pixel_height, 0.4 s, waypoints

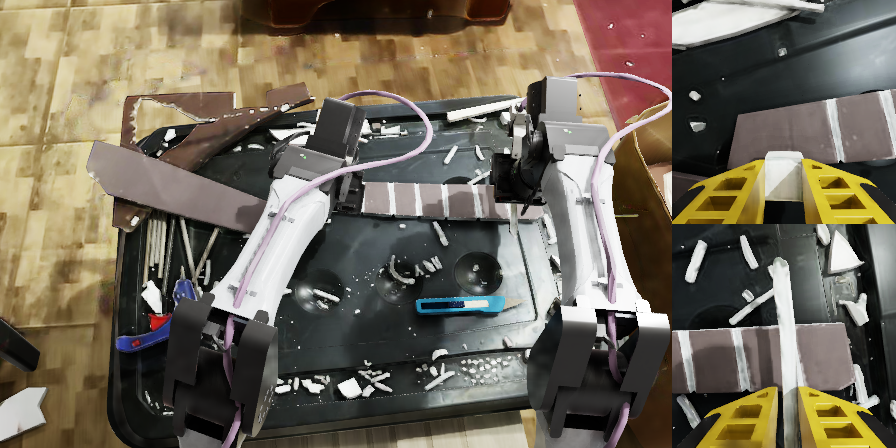R 255 792 445, 2 95 32, 100 0 -6, 12. L -17 802 455, 6 89 45, 99 2 -17, 20. Camera 866, -1 90 44, 100 2 0

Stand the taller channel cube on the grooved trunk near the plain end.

R513189074500501499495 L334180074504501497495
